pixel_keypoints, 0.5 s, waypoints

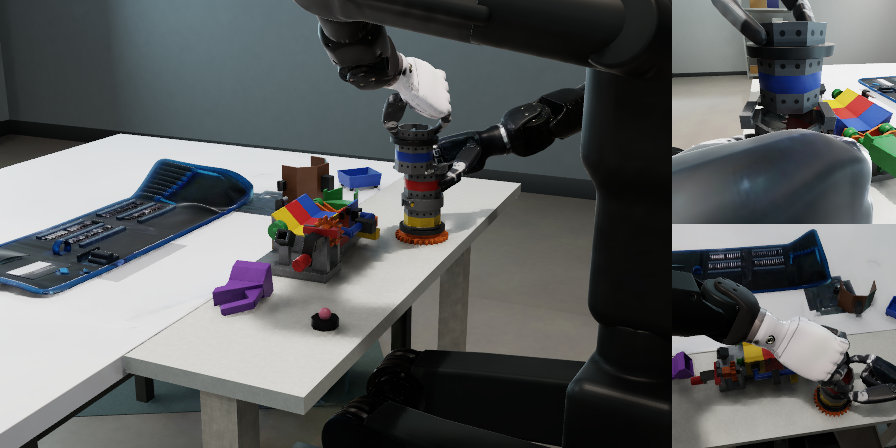R 148 -73 1436, -54 42 -73, -84 -16 52, 55, tips -34 78 169, -36 151 179, -33 94 115, -52 95 113, -70 99 108. L 121 -148 1380, -15 53 84, 98 -5 21, 56, tips 3 83 166, 5 157 179, 14 99 111, 32 102 111, 50 107 111. Camera 466, 0 -95 -30

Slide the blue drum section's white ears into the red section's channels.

R621396500598437508581434492i500499500 L596284505588359501569360508i500500500
